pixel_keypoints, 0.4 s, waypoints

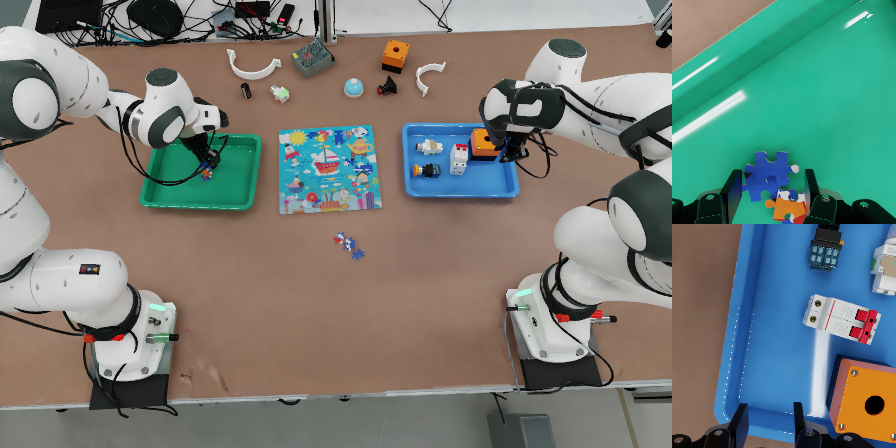R 445 -189 1092, 1 41 91, -18 -90 41, 36. L -393 -190 1245, 1 42 91, 82 52 -25, 49. Camera 1076, -1 -41 -91

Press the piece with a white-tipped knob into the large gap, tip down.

R682353500669410499661380502 L361370502380413503366398501
